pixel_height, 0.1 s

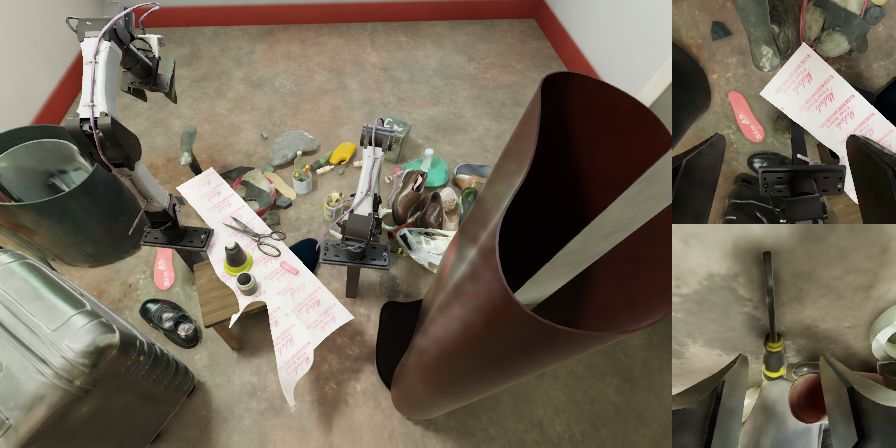R 162 1200 715, 10 99 -2, 22 -1 98, 50. L -507 650 858, 6 88 47, 99 -1 -12, 87. Camera 1264, 0 84 55, 100 0 0

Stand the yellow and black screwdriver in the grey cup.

R377239063498500501501 L159097614
